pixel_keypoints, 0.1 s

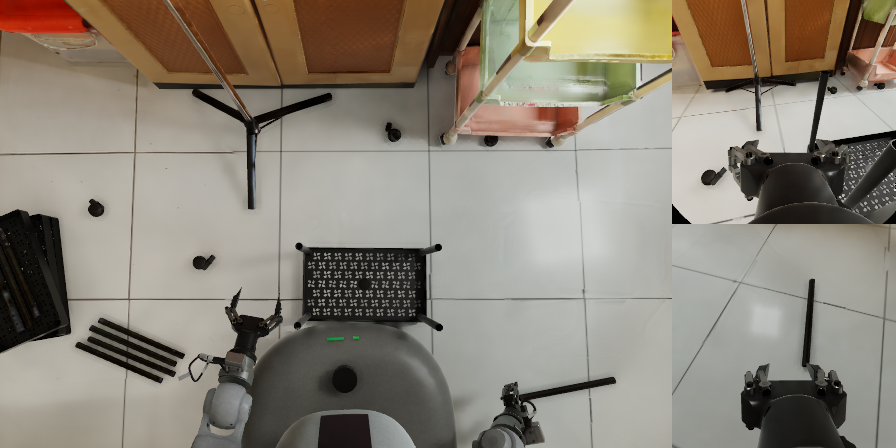R 497 462 1326, 47 -11 88, 34 94 -6, 64. L -193 173 1251, 13 -75 65, 99 16 -2, 97. Camera 1492, -2 -10 -99

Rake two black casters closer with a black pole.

R675792508678747508684790507
